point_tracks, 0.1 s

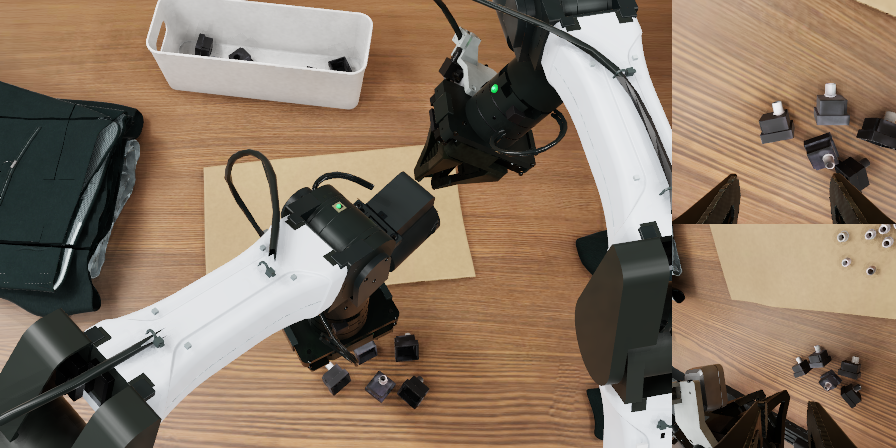R 95 -50 803, -53 49 70, 85 27 45, 22. L 1 120 832, 0 44 90, 89 -42 20, 44. Camera 910, -2 -42 -91
0: (513.8, 101.9, 0.719)
1: (414.6, 167.1, 0.793)
2: (448.6, 180.0, 0.813)
10: (337.2, 298.5, 0.725)
11: (364.2, 326.2, 0.839)
12: (309.0, 353.9, 0.826)

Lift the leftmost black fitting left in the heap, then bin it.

0: (512.7, 100.0, 0.722)
1: (413.9, 165.8, 0.796)
2: (448.8, 179.1, 0.815)
10: (335.0, 320.5, 0.725)
11: (364.0, 343.8, 0.839)
12: (309.9, 374.1, 0.826)
